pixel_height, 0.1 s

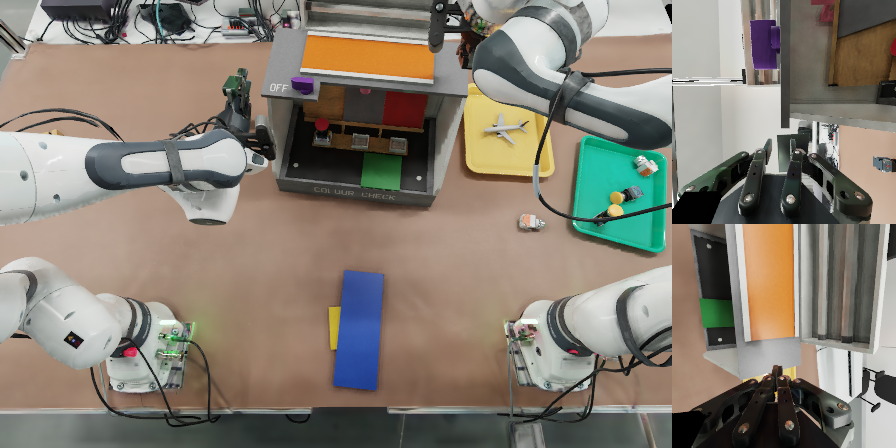R 261 610 615, 8 90 42, 11 -43 90, 0. L -218 681 601, 12 0 99, 0 100 0, 30. Camera 1042, -1 94 35, 100 1 0

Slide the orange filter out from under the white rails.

R457050420499499502501 L243081362500500500499
